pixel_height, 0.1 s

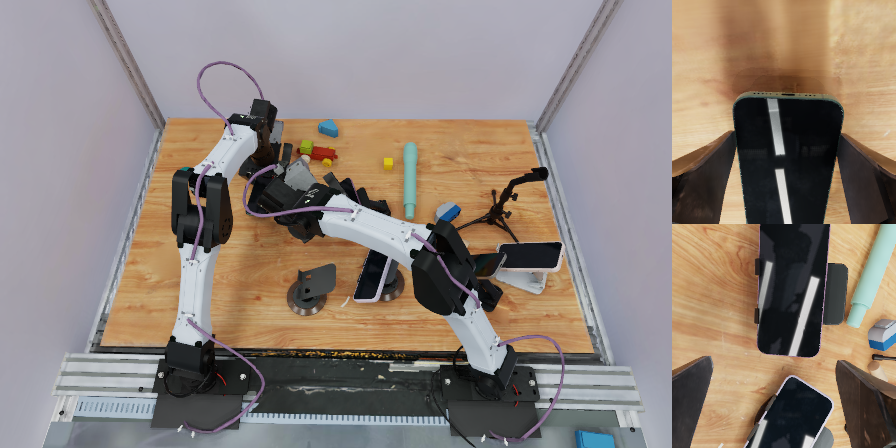R -20 826 519, 17 68 72, 83 -49 26, 91. L -196 921 691, 2 95 31, 99 3 -15, 71. Camera 959, -1 86 51, 100 1 0

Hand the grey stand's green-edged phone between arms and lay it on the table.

R340223111497507483501 L271182025501504498479
